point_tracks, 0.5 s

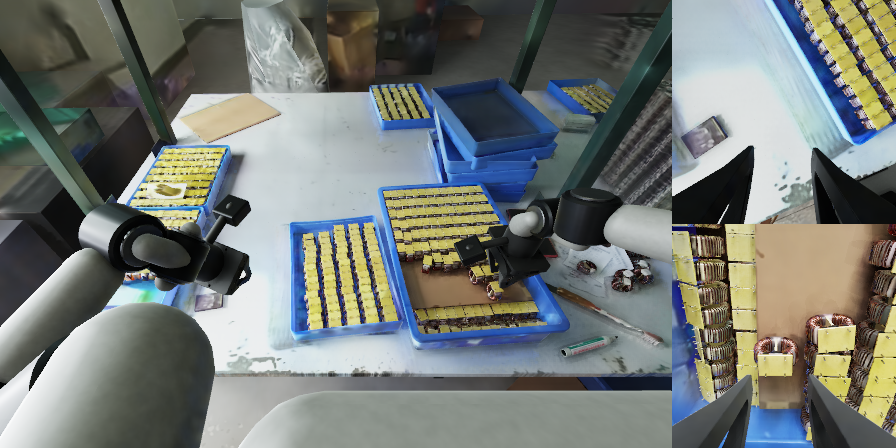R 320 101 646, 1 70 71, -12 -71 70, 35. L -172 84 580, 22 29 93, 90 30 -31, 37. Base. Camera 643, -1 -71 -71
0: (524.7, 234.1, 0.560)
1: (507.1, 287.8, 0.627)
2: (494.1, 264.9, 0.665)
10: (194.8, 258.9, 0.469)
11: (250.7, 277.7, 0.571)
12: (224.4, 266.5, 0.589)
base: (0.000, 0.000, 0.000)

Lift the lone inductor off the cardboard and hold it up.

0: (523.7, 237.0, 0.562)
1: (506.4, 290.2, 0.629)
2: (493.3, 267.0, 0.667)
10: (194.9, 259.0, 0.468)
11: (251.0, 277.9, 0.571)
12: (224.3, 266.6, 0.589)
base: (0.000, 0.000, -0.001)
